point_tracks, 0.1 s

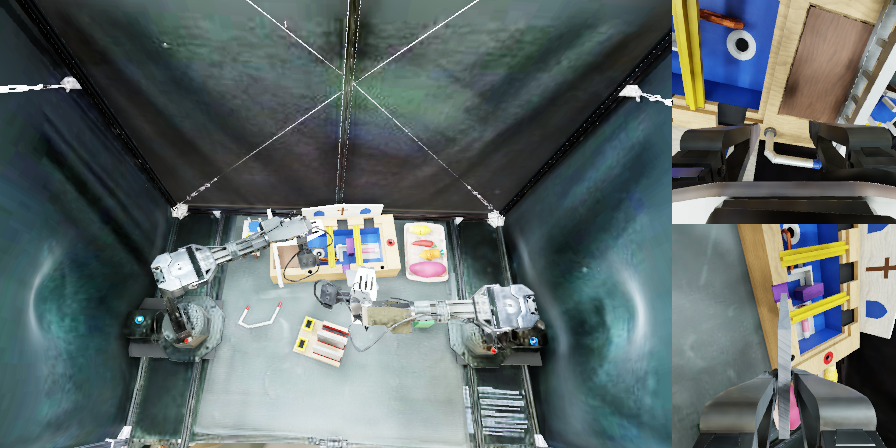R 80 175 1056, 1 -14 99, 13 -98 -15, 8. L -125 33 1200, -13 16 98, -95 27 -17, 45. Camera 1249, 3 -43 -90
0: (367.0, 299.8, 0.937)
1: (363.4, 289.8, 1.058)
2: (364.7, 280.6, 1.054)
10: (298.9, 228.6, 1.082)
11: (287.9, 236.8, 1.194)
12: (307.3, 231.3, 1.206)

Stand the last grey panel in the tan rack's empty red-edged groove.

0: (356.5, 303.7, 0.916)
1: (353.5, 299.6, 1.036)
2: (354.8, 292.6, 1.037)
10: (298.9, 228.6, 1.083)
11: (287.9, 236.8, 1.194)
12: (307.4, 231.2, 1.206)
